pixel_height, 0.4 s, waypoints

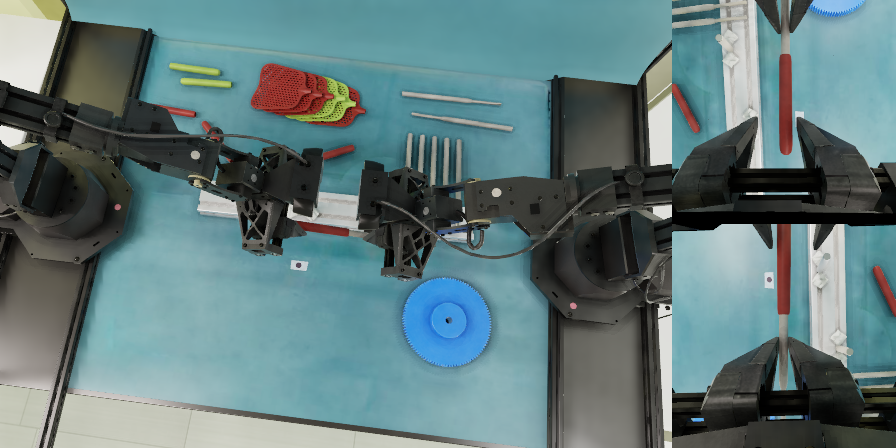R 63 731 204, -54 84 6, 11 0 99, 8. L -40 728 226, 54 84 -8, -14 0 -99, 35. Camera 897, 1 96 29, 100 -1 0

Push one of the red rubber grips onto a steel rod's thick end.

R364265126502454500492 L245151160504539498484
